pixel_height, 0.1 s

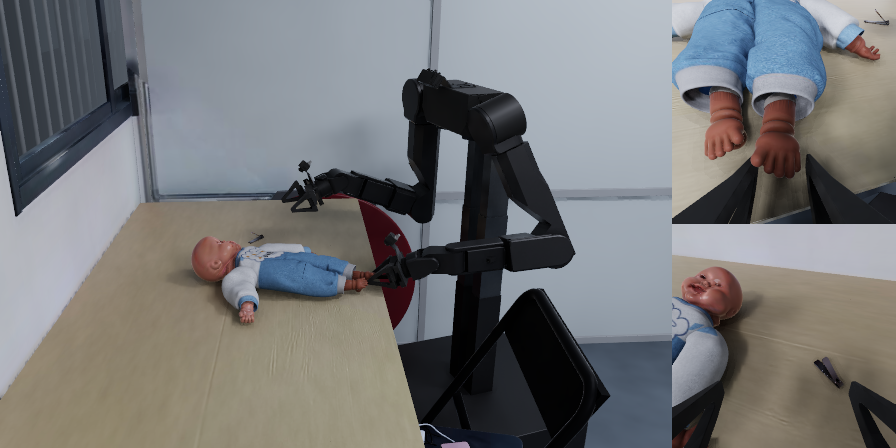R -143 657 1979, -87 37 -33, -35 1 94, 99. L 102 770 1679, -90 40 18, 20 -1 98, 37. Camera 794, 0 34 94, 100 0 0

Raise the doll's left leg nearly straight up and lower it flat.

L373262080491504502506
